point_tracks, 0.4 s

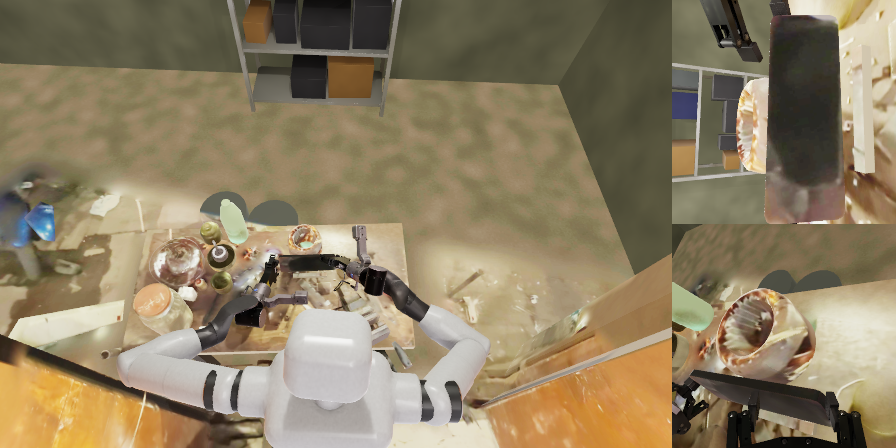R -19 118 1353, -54 -21 82, 82 7 56, 62. L -215 137 1370, 19 -56 81, 5 83 56, 0. Camera 1319, 2 -53 -85
0: (350.0, 267.7, 1.255)
1: (320.9, 257.2, 1.330)
2: (340.3, 257.8, 1.376)
10: (264.5, 285.5, 1.273)
11: (276.3, 264.6, 1.376)
12: (275.6, 260.3, 1.364)

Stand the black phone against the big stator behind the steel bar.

0: (347.8, 273.7, 1.261)
1: (318.4, 261.7, 1.332)
2: (337.0, 261.2, 1.379)
10: (267.6, 289.3, 1.286)
11: (280.1, 266.6, 1.383)
12: (279.4, 262.6, 1.371)
